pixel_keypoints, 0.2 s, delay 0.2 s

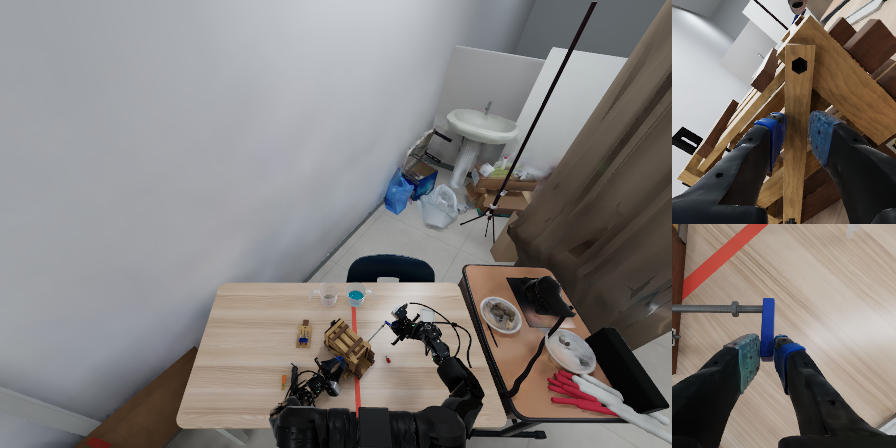R 226 410 1143, -49 15 86, 71 -50 50, 8. L 27 522 1082, 76 -51 39, 46 86 24, 15. Camera 1221, 1 -71 -71

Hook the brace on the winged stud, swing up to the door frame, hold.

R575661495552655498555651493 L483737500508706498506700502
